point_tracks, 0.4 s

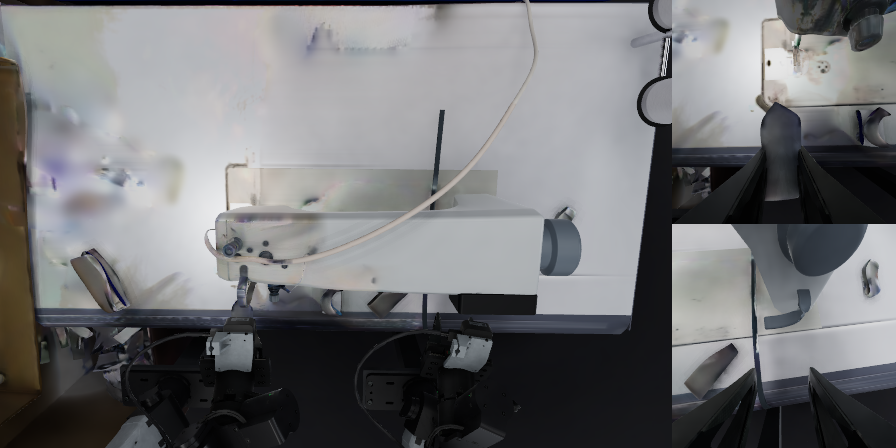R 198 168 821, 12 -73 67, 99 13 -3, 52. L -153 170 795, -3 -66 75, 100 1 5, 30. Camera 857, -2 19 -98
0: (456.5, 391.9, 0.741)
1: (432.0, 320.3, 0.822)
2: (474.8, 326.3, 0.820)
10: (232.8, 395.7, 0.705)
11: (258.2, 327.9, 0.797)
12: (227.1, 327.8, 0.794)

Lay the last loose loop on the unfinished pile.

0: (490.2, 390.5, 0.745)
1: (456.2, 320.1, 0.822)
2: (498.7, 321.1, 0.821)
10: (266.4, 398.0, 0.704)
11: (296.5, 331.5, 0.792)
12: (267.7, 326.3, 0.791)
